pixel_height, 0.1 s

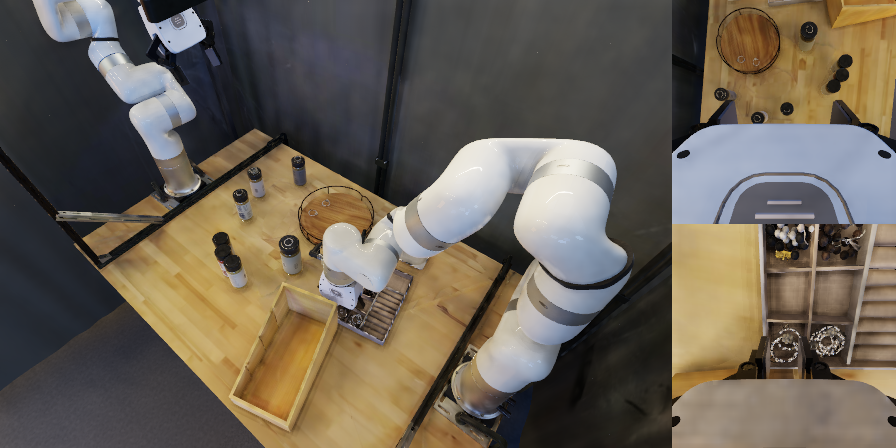R 8 853 433, -1 100 0, 88 1 -47, 26. L -300 407 775, 36 91 -21, -56 3 -83, 89. Camera 895, 0 77 64, 100 0 0

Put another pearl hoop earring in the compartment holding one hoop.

R341308038500500500519
